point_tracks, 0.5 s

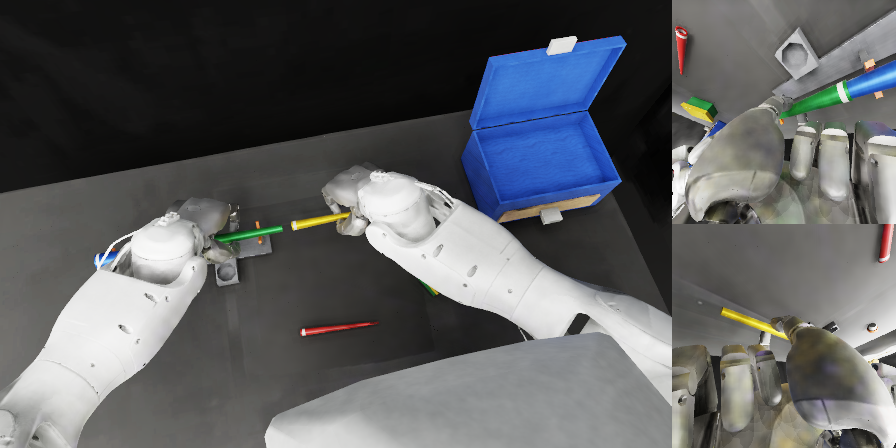R 3 -12 892, -16 42 90, 21 90 -38, 9, tips -37 -86 193, -35 -101 192, -19 -77 100, 0 -79 94, 19 -84 81. L -178 24 880, 17 36 92, -21 -90 39, 15, tips -40 86 193, -38 107 193, -17 76 101, 2 78 95, 22 81 85. Camera 875, 0 -39 -92
0: (349.7, 184.9, 0.785)
1: (336.0, 210.3, 0.898)
2: (339.4, 224.7, 0.887)
3: (-0.037, -0.086, 0.193)
4: (-0.035, -0.101, 0.192)
5: (-0.019, -0.077, 0.100)
6: (0.000, -0.079, 0.094)
7: (0.019, -0.084, 0.081)
10: (207.1, 211.9, 0.770)
11: (233.6, 228.7, 0.887)
12: (236.1, 246.6, 0.873)
13: (-0.040, 0.086, 0.193)
14: (-0.038, 0.107, 0.193)
15: (-0.017, 0.076, 0.101)
16: (0.002, 0.078, 0.095)
17: (0.022, 0.081, 0.085)

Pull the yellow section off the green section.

0: (351.2, 181.2, 0.765)
1: (337.4, 210.1, 0.876)
2: (339.8, 220.3, 0.869)
10: (207.5, 211.9, 0.770)
11: (233.2, 223.4, 0.891)
12: (237.3, 252.2, 0.869)
13: (-0.045, 0.078, 0.197)
14: (-0.041, 0.116, 0.197)
